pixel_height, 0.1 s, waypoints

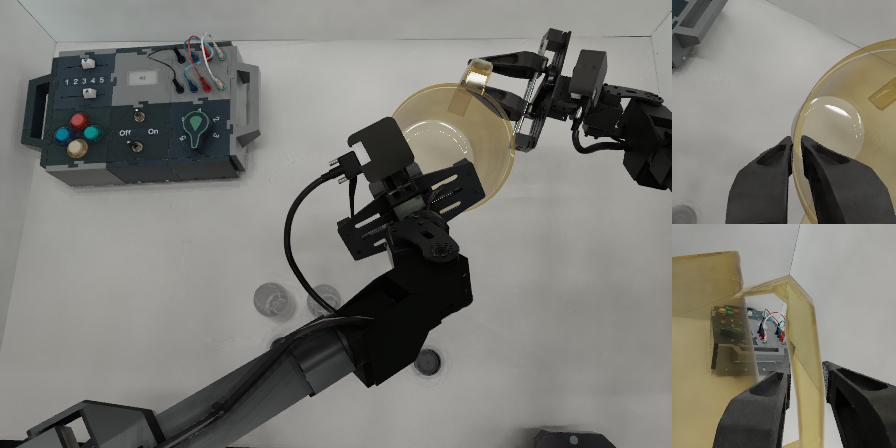R 153 590 355, -95 -1 31, 31 -27 91, 21. L 42 573 213, -15 72 68, 90 -18 39, 6. Camera 835, -4 96 26, 100 4 0

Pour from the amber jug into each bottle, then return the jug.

R444060224484498505479 L373142276482496503494
